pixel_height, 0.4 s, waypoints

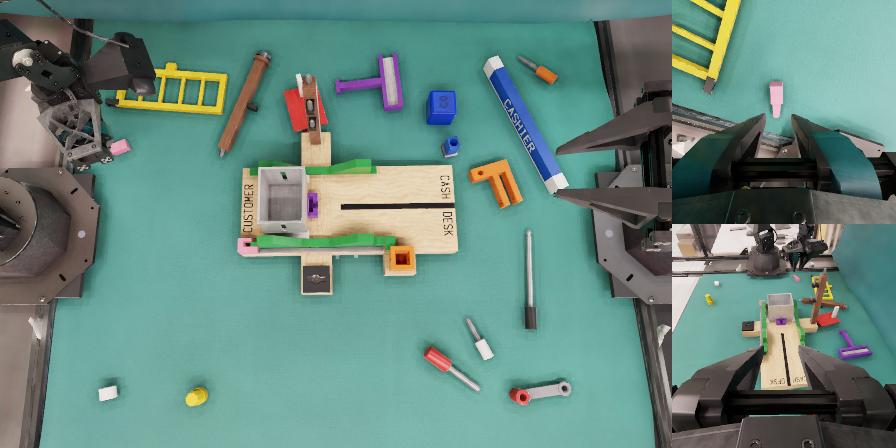R 227 425 146, -93 37 8, 8 -1 100, 33. L -347 621 265, -5 100 -6, 40 -3 -91, 26. Camera 673, 0 98 22, 100 0 0

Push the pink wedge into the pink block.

R569171249500500500501 L115147017502500498501
